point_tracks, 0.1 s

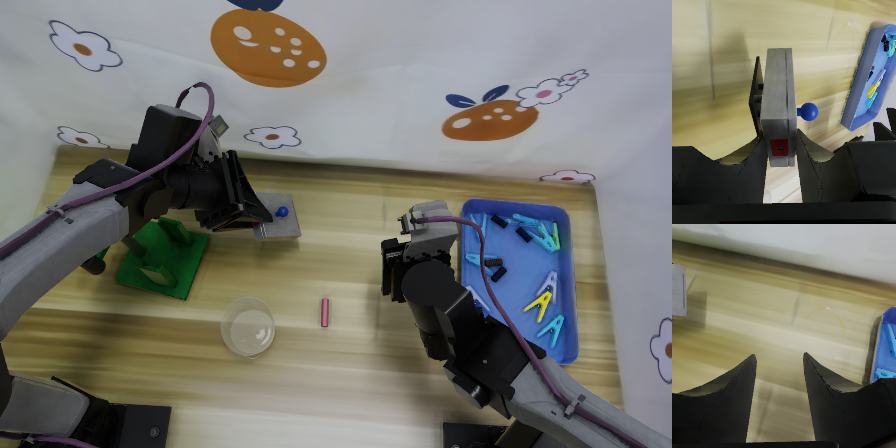R 92 36 766, -22 -67 71, 97 -19 12, 41. L -117 -12 803, 59 2 81, 77 -31 -56, 23. Camera 862, 1 -37 -93
0: (427.6, 314.0, 0.680)
1: (379.1, 252.6, 0.762)
2: (419.6, 244.4, 0.769)
10: (195.4, 213.7, 0.706)
11: (268.7, 211.8, 0.791)
12: (249.3, 220.7, 0.815)

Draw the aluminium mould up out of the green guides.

0: (414.6, 320.8, 0.702)
1: (371.5, 257.7, 0.782)
2: (410.8, 249.9, 0.786)
10: (212.1, 230.5, 0.723)
11: (283.3, 225.5, 0.804)
12: (275.8, 231.0, 0.816)
